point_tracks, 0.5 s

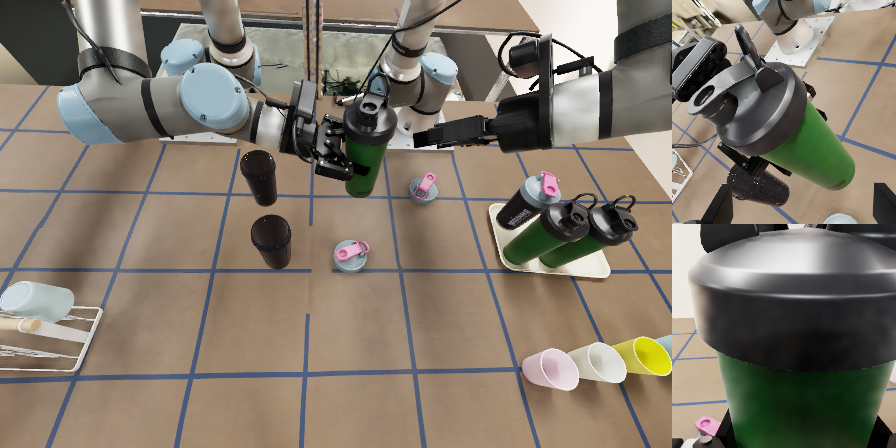R 64 -136 567, 95 21 24, -7 86 -50, 76. L 148 -137 474, -75 -1 66, 65 -19 74, 88. Camera 709, 6 -50 -86
0: (310.2, 139.3, 0.537)
1: (368.2, 139.5, 0.591)
2: (367.8, 175.0, 0.542)
10: (506.4, 126.6, 0.395)
11: (436.4, 143.2, 0.514)
12: (409.6, 141.4, 0.434)

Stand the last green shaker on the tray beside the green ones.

0: (310.1, 139.3, 0.537)
1: (368.1, 146.6, 0.580)
2: (367.9, 167.0, 0.553)
10: (458.3, 185.2, 0.549)
11: (401.7, 160.3, 0.615)
12: (390.9, 198.4, 0.562)
